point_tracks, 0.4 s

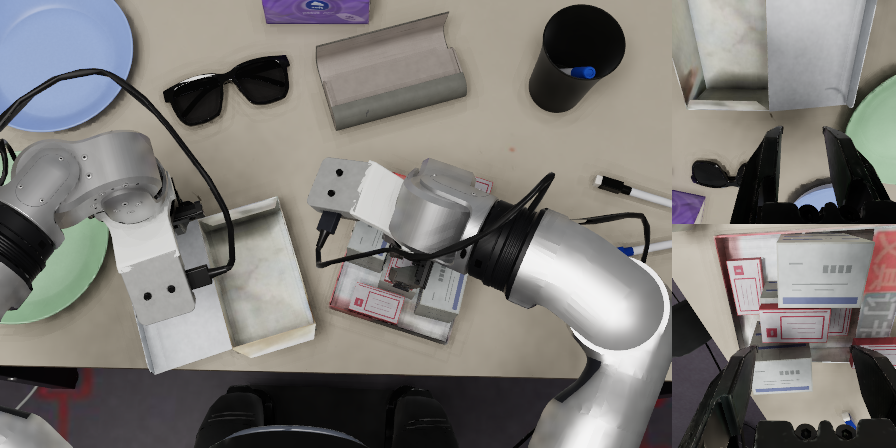R 76 23 827, 1 24 97, 34 -91 22, 62. L -163 6 800, 0 25 97, -95 29 -7, 27. Camera 905, 0 -24 -97
0: (426.7, 217.4, 0.710)
1: (401.0, 287.6, 0.818)
2: (428.3, 208.9, 0.836)
10: (131.6, 194.3, 0.684)
11: (136.8, 237.6, 0.799)
12: (185.6, 222.9, 0.802)

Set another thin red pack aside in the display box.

0: (420.8, 222.9, 0.722)
1: (395.9, 292.3, 0.828)
2: (422.1, 215.2, 0.847)
10: (131.4, 194.1, 0.684)
11: (136.9, 237.4, 0.799)
12: (185.1, 222.9, 0.802)
